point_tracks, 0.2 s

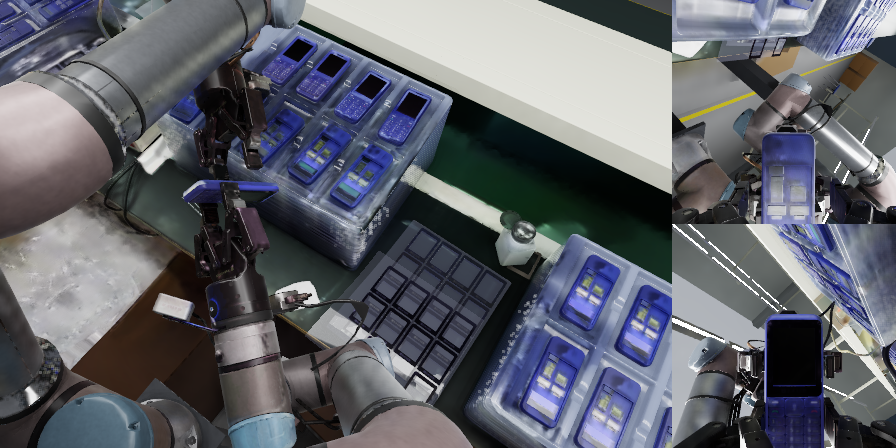R -156 -36 604, -24 -95 21, -68 31 67, 52. L -137 -67 637, 24 95 -19, 69 -30 -66, 72. Camera 834, 0 -47 -88
0: (235.5, 285.6, 0.580)
1: (232.3, 187.1, 0.580)
2: (204.8, 206.3, 0.628)
10: (221.8, 99.0, 0.660)
11: (256.9, 163.3, 0.607)
12: (220.8, 188.0, 0.668)

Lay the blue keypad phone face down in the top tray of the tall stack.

0: (235.5, 285.6, 0.579)
1: (224.1, 192.8, 0.594)
2: (212.1, 201.2, 0.615)
10: (224.9, 110.8, 0.657)
11: (259.9, 176.4, 0.603)
12: (223.8, 200.1, 0.664)
